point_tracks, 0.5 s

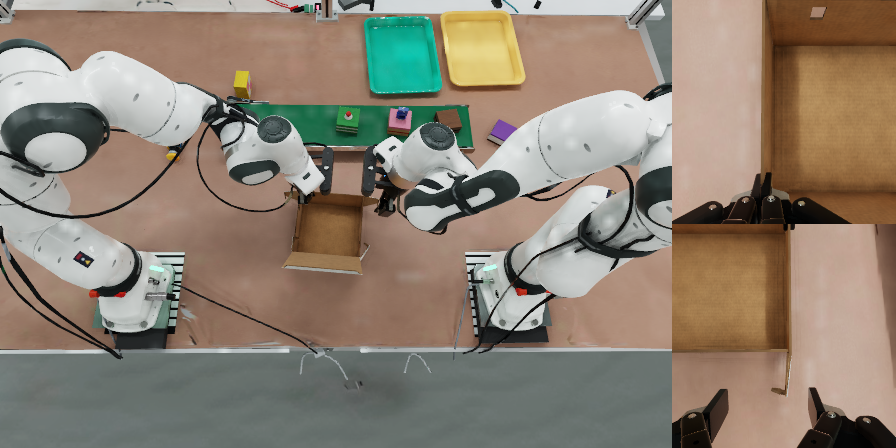R 120 -70 1085, -24 29 93, 9 -94 32, 70. L -74 -91 1137, 17 31 94, -7 95 -30, 4. Camera 1124, 1 -33 -95
0: (395.2, 182.3, 0.974)
1: (378.0, 214.1, 1.071)
2: (379.7, 184.5, 1.100)
10: (300.3, 175.6, 1.025)
11: (310.4, 196.7, 1.134)
12: (311.1, 189.2, 1.141)

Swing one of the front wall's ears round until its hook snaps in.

0: (397.2, 185.2, 0.983)
1: (381.3, 216.9, 1.079)
2: (382.6, 187.5, 1.109)
10: (300.2, 176.7, 1.027)
11: (310.1, 197.1, 1.136)
12: (310.7, 190.8, 1.142)
